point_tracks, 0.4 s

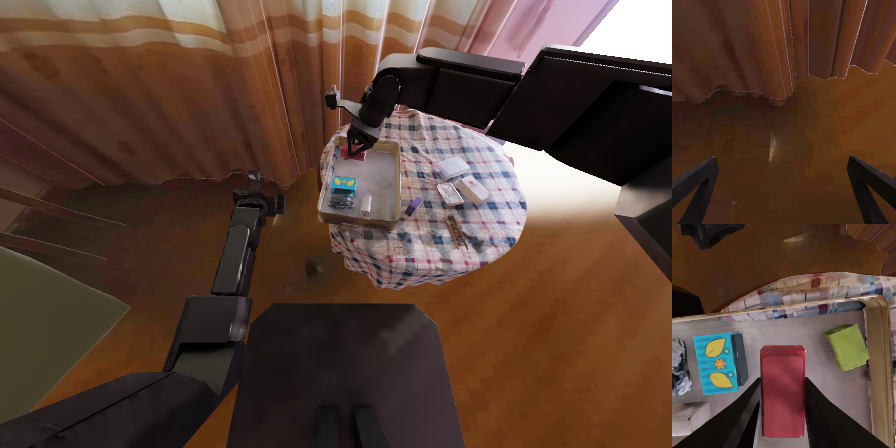R 46 -198 491, -32 39 86, 27 -83 48, 30. L -239 -97 631, -8 -49 87, 99 6 13, 99. Base. Camera 418, 0 -50 -87
0: (377.0, 105.3, 0.388)
1: (351.5, 154.7, 0.479)
2: (355.9, 142.3, 0.503)
10: (254.4, 210.6, 0.527)
11: (283.1, 196.6, 0.639)
12: (246.1, 193.8, 0.623)
base: (0.000, 0.000, 0.000)

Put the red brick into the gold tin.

0: (368.8, 121.5, 0.410)
1: (346.6, 164.9, 0.503)
2: (349.1, 155.2, 0.521)
10: (254.4, 210.6, 0.527)
11: (283.0, 196.7, 0.639)
12: (246.1, 193.9, 0.623)
base: (0.000, 0.000, 0.001)
